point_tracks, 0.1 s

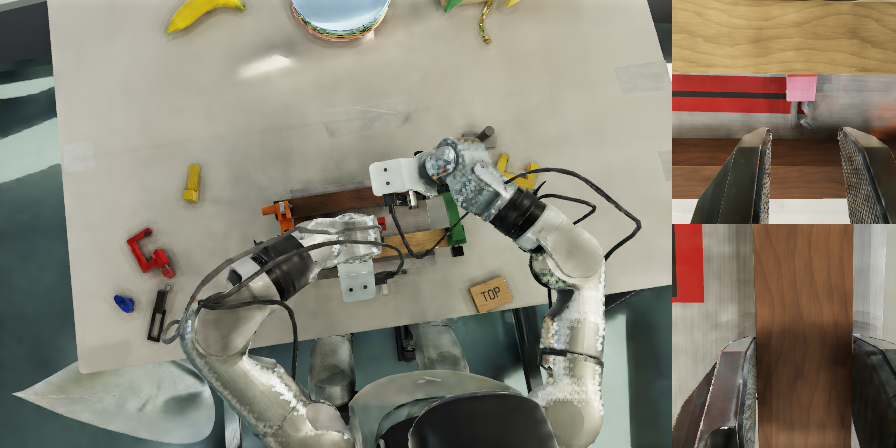R 99 -53 768, -42 20 88, -15 -98 15, 30. L 12 20 714, -6 -1 100, -98 17 -5, 23. Camera 833, 0 -16 -99
0: (438.7, 171.0, 0.662)
1: (397.1, 207.0, 0.765)
2: (392.1, 178.4, 0.772)
10: (350.5, 240.9, 0.594)
11: (330.3, 239.4, 0.713)
12: (357.3, 234.7, 0.715)

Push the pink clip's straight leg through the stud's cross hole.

0: (438.7, 171.1, 0.662)
1: (395.6, 198.4, 0.767)
2: (393.6, 186.9, 0.770)
10: (350.9, 241.4, 0.596)
11: (330.6, 240.1, 0.715)
12: (358.3, 235.5, 0.717)
